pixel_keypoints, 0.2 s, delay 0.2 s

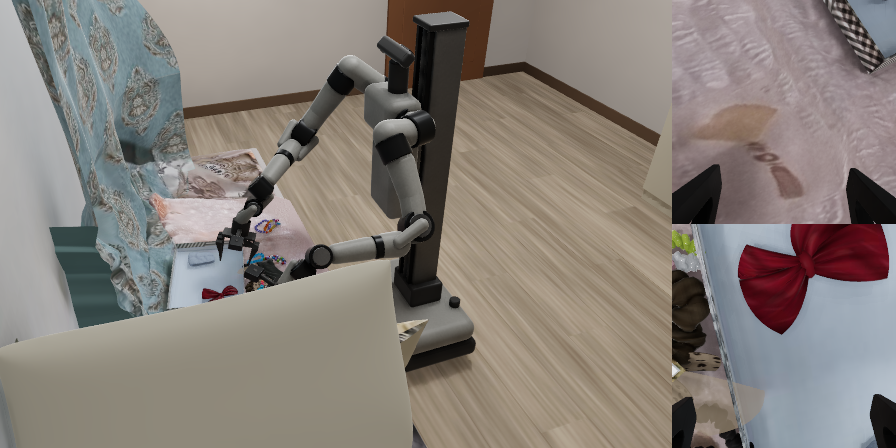R -320 113 1874, -21 93 31, -98 -19 -11, 85. L -210 236 1640, -60 50 62, 36 -52 77, 61. Base. Camera 1242, 0 -83 -56

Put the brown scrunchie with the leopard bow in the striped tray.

R415504496428562490393551501 L448599500432612502417641498 B500500500
